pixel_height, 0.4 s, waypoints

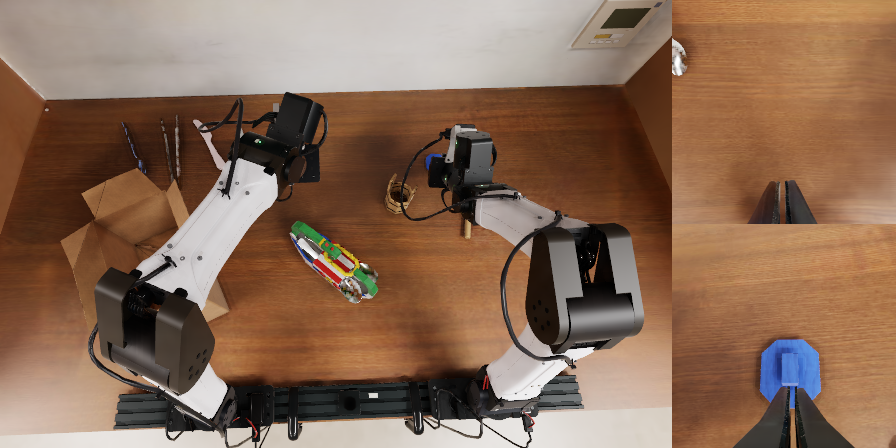R 252 720 436, 2 68 73, 100 1 -4, 4. L -80 621 371, -3 86 51, 100 1 4, 4. Camera 793, 0 93 36, 100 0 0

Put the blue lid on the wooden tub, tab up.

R442161058500500500536 L293159190506500500500
